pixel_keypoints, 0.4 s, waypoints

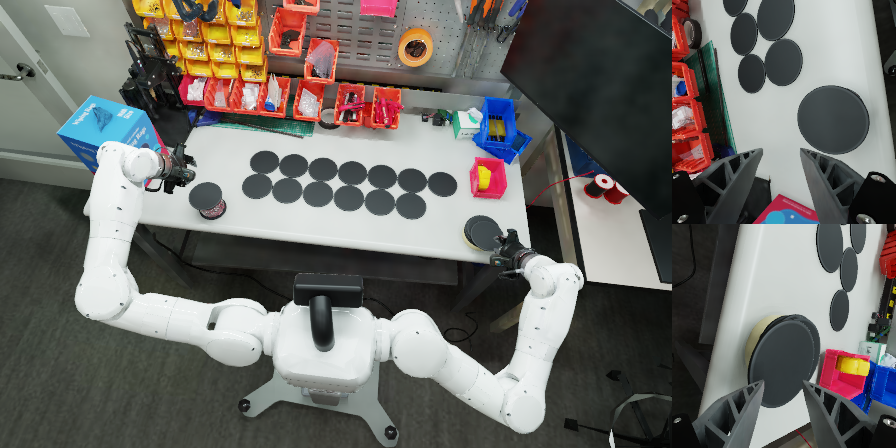R 512 64 1225, -12 -25 96, -11 -96 -26, 32. L -445 -162 1193, 18 -3 98, -32 94 9, 32. Camera 1202, 2 -48 -88

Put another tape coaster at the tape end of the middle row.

R677557530656549528656523525 L333415500354436500359408500
